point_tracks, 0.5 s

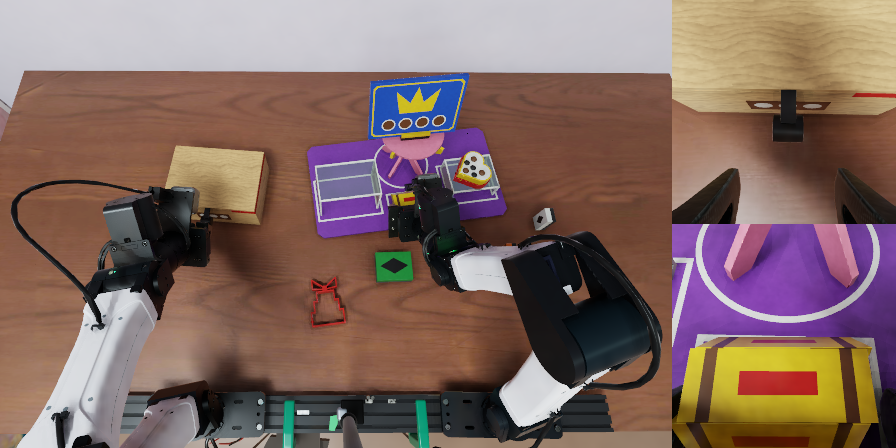R 162 -37 842, -12 -45 89, 99 -13 7, 89. L -255 11 719, 4 -29 96, 100 8 -2, 45. Camera 793, 1 -35 -94
0: (431.7, 232.7, 0.735)
1: (387.6, 209.5, 0.838)
2: (437.9, 203.1, 0.845)
10: (165.3, 253.9, 0.604)
11: (212.9, 231.4, 0.719)
12: (177.1, 228.7, 0.720)

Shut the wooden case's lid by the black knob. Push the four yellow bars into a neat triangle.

0: (429.9, 225.4, 0.735)
1: (385.3, 202.8, 0.836)
2: (435.0, 195.9, 0.845)
10: (165.3, 254.0, 0.604)
11: (213.2, 231.4, 0.718)
12: (177.0, 228.6, 0.720)
